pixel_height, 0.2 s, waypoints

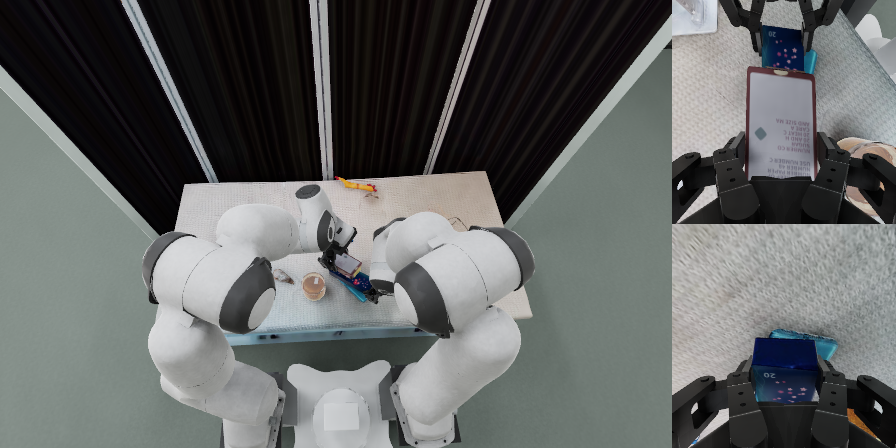R 106 1130 418, -40 88 24, -52 0 -85, 46. L -1 1061 486, 25 95 -17, -54 0 -84, 58. Camera 1168, -1 86 51, 100 1 0

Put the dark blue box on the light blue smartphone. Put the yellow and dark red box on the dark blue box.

R372287035500500500484 L344266087500497499483
